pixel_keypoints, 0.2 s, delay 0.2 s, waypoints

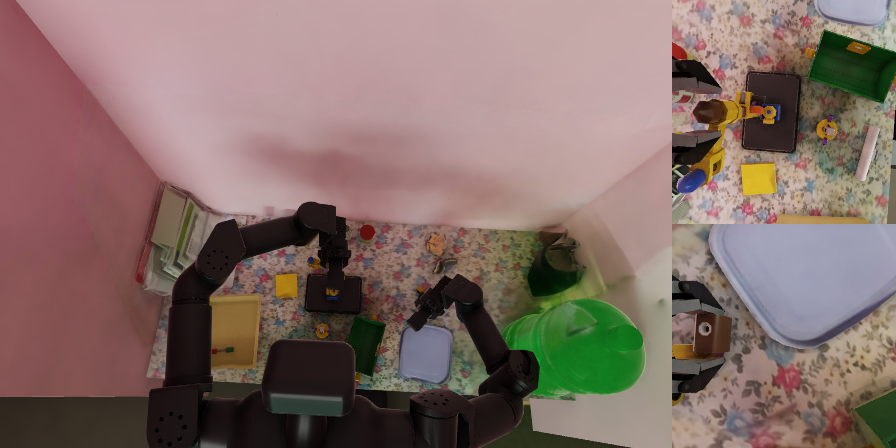R 313 301 1380, -5 44 90, -72 -64 27, 44. L -6 124 1224, -1 45 89, -100 0 -2, 39. Camera 1399, 1 -40 -92

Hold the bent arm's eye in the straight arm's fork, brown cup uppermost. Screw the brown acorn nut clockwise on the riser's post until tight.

R598614500591630504587624496 L499537499488562498510557501
